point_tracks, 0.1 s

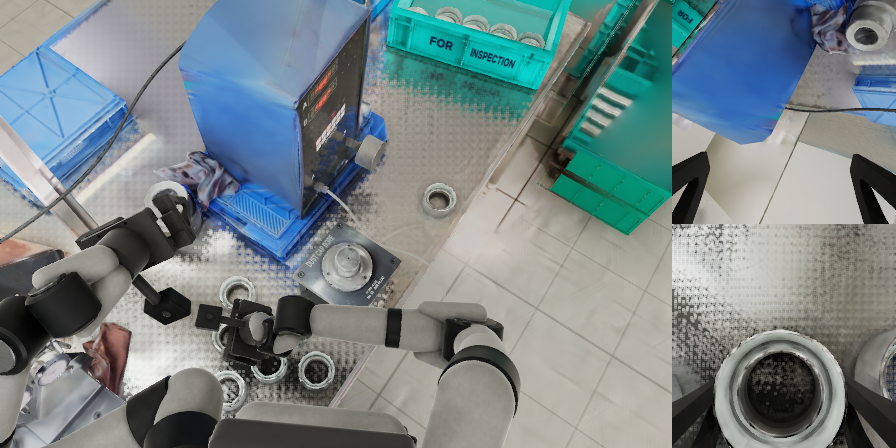R -205 221 1109, -57 29 77, 12 -90 42, 69. L -239 -8 747, 9 -42 90, -88 38 27, 89. Camera 1115, 1 -44 -90
0: (260.4, 327.2, 1.017)
1: (227.4, 359.0, 1.090)
2: (236.2, 314.4, 1.128)
10: (115.1, 262.1, 0.639)
11: (123.4, 233.7, 0.762)
12: (188.8, 202.0, 0.733)

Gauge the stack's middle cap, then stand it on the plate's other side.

0: (260.1, 328.1, 1.016)
1: (229.2, 349.9, 1.097)
2: (233.8, 325.7, 1.118)
